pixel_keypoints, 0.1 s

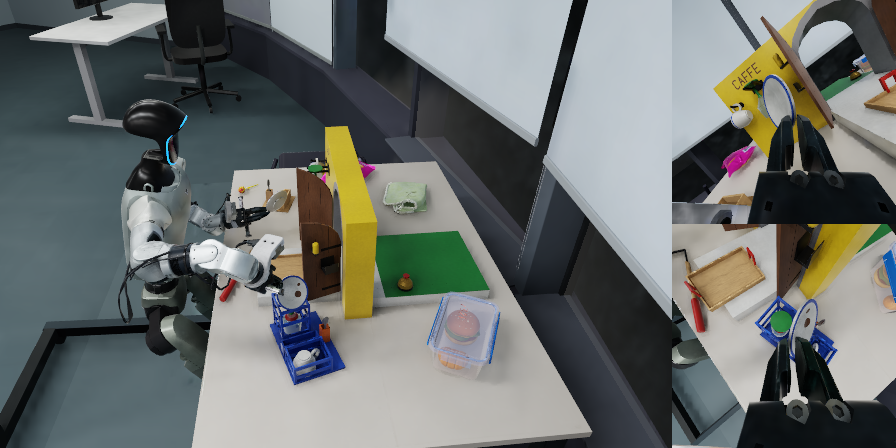R -128 134 1067, 35 35 87, 86 24 -44, 5. L -206 -38 1447, 95 -23 -19, 16 93 -33, 5. Camera 909, 0 -82 -57

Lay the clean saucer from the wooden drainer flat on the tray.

R416593497441606497447612500 L394504486430499480430491477
